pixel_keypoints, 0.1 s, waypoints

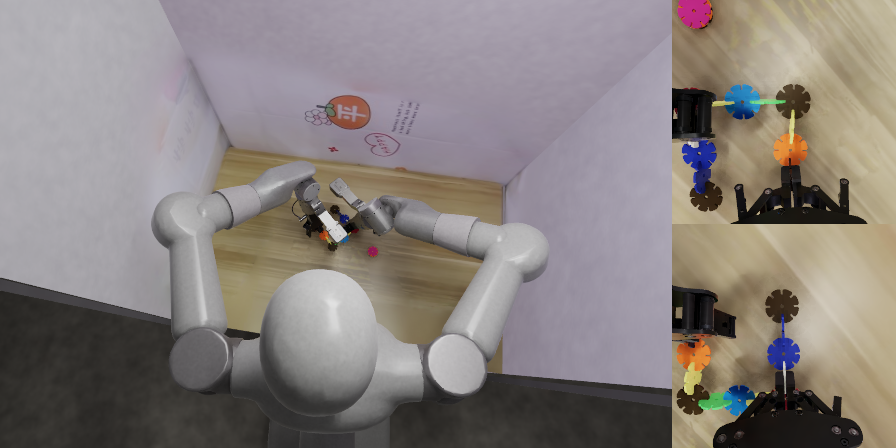R 46 -3 1275, -25 6 97, 73 -64 23, 1. L -53 15 1270, 15 48 86, -74 63 -22, 1. Camera 1261, 0 -32 -95

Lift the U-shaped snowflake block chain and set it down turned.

R531487506517495506519491504 L480483500487511501489507500
